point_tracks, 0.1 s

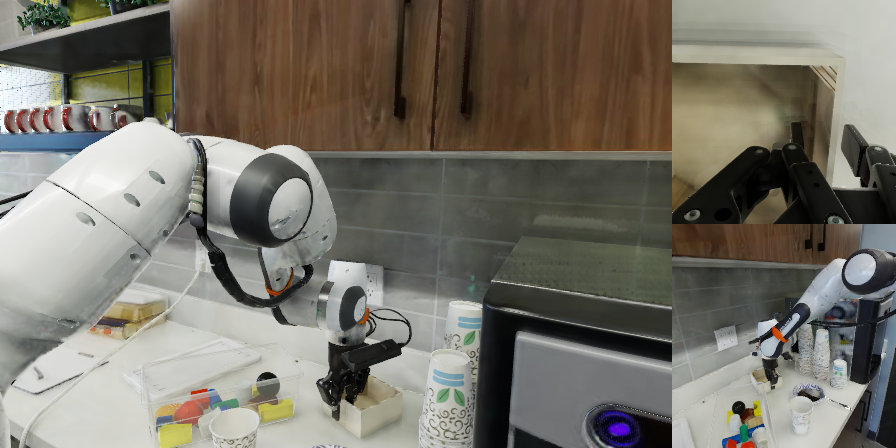R 16 420 911, -1 99 11, -77 6 -63, 35. Camera 559, 3 -99 -12
0: (343.9, 360.2, 0.897)
1: (352.2, 407.1, 0.928)
2: (333.5, 415.7, 0.894)

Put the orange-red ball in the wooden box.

0: (343.9, 359.1, 0.896)
1: (352.0, 406.2, 0.926)
2: (333.3, 414.7, 0.892)
